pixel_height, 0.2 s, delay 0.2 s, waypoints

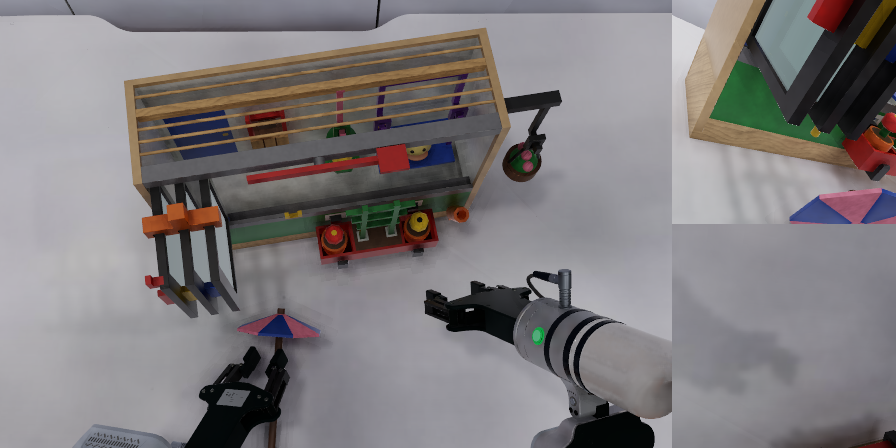R 120 753 157, -37 85 39, -93 -29 -24, 44. L -82 823 99, 39 46 80, 86 -48 -14, 28. Camera 868, 0 96 30, 100 0 0

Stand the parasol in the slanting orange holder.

R438305111494498501493 L260366048500500500501
